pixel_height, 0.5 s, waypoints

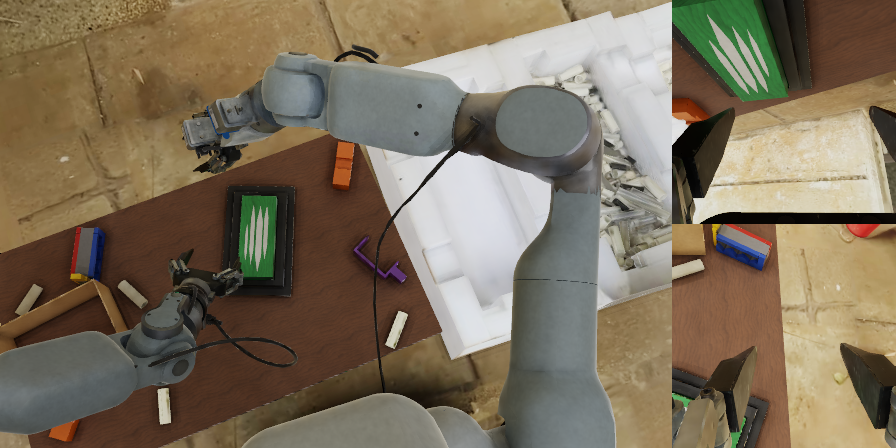R -247 1019 451, -65 76 2, -32 -29 90, 56. L -223 1158 308, 10 73 68, -99 -2 17, 86. Camera 1447, 0 95 30, 100 0 0

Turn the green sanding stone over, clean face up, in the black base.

R192153428500500500501 L255254225503483497499
